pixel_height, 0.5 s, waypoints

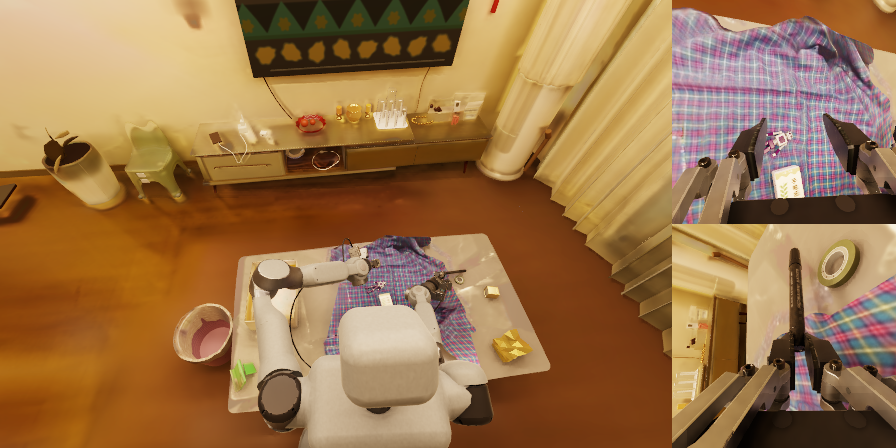R 510 1373 758, 59 48 65, -2 81 -58, 13. L 136 1238 736, 31 80 51, 91 -40 7, 50. Camera 1427, -2 78 62, 100 3 0

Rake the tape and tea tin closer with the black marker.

R436271098501482488487 L373265189500500500501
